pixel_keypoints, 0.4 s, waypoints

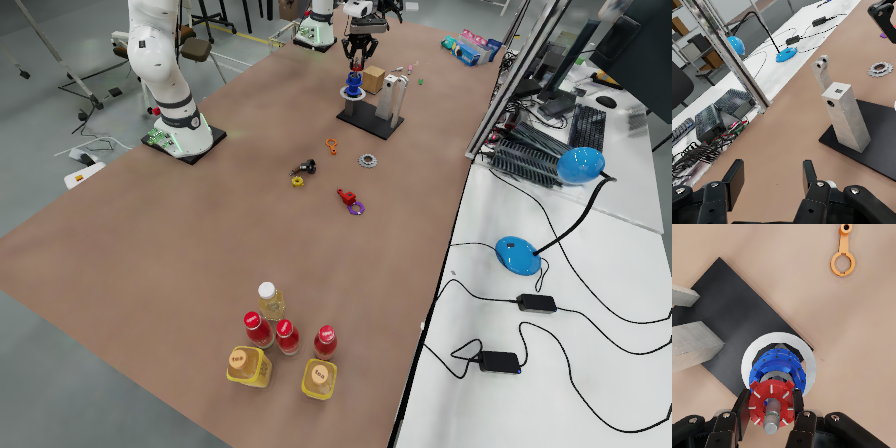R 82 -624 1087, -7 57 82, -98 13 -18, 40. L 246 -848 1172, 40 92 -1, -90 39 18, 54. Camera 767, 6 -56 -83

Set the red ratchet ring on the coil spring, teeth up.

R523221515522271510517272517 L547163500551207499565196501
